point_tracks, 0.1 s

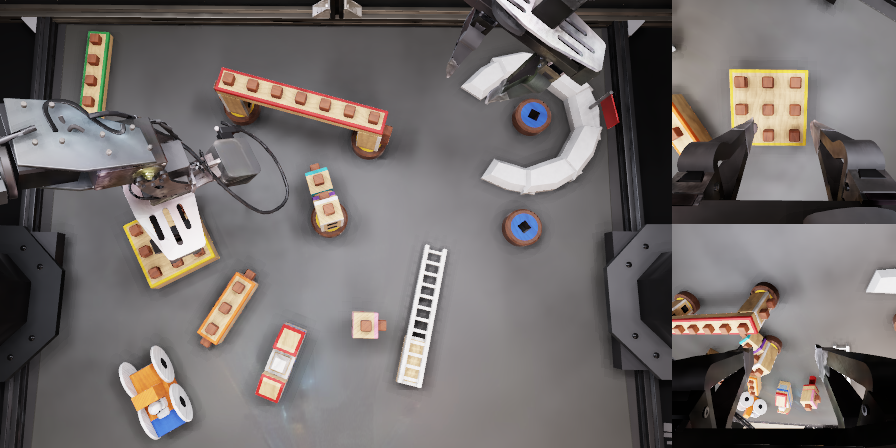R 151 -157 551, -37 28 89, 85 50 19, 50. L -222 -7 642, -21 24 95, -46 -88 12, 53. Camera 712, 0 -14 -99
0: (555.5, 8.4, 0.445)
1: (447.5, 63.2, 0.544)
2: (498.1, 98.3, 0.558)
10: (148.8, 189.8, 0.529)
11: (150.8, 193.8, 0.647)
12: (174.6, 243.8, 0.638)

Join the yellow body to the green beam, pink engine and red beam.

0: (555.6, 8.6, 0.445)
1: (447.3, 63.1, 0.544)
2: (498.3, 98.5, 0.558)
10: (151.9, 193.3, 0.536)
11: (151.7, 197.3, 0.654)
12: (174.5, 247.7, 0.644)
